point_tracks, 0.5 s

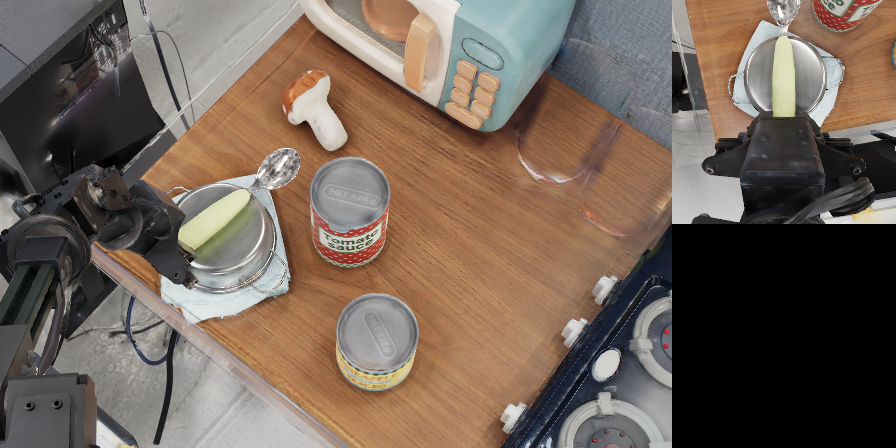R -137 19 861, 26 19 95, 66 69 -31, 20. Camera 852, 0 -42 -91
0: (100.4, 219.2, 0.747)
1: (154.4, 230.5, 0.867)
2: (184.3, 264.7, 0.855)

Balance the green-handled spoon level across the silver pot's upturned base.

0: (101.5, 217.1, 0.748)
1: (159.1, 238.3, 0.865)
2: (176.9, 258.8, 0.857)
